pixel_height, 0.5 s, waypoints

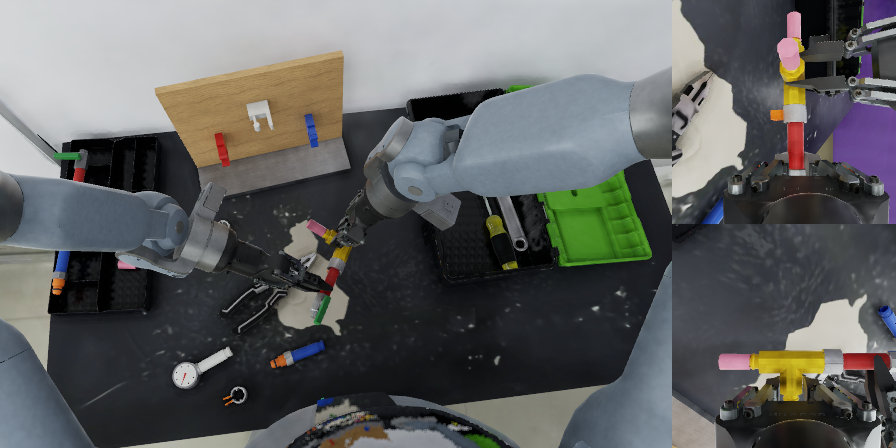R 0 841 277, -40 92 -5, -36 -21 -91, 24. L -19 831 186, 83 52 -20, 52 -85 -2, 18. Camera 940, 0 94 34, 100 0 0

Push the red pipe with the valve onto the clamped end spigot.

R335239100500500501476 L324289109500499500522
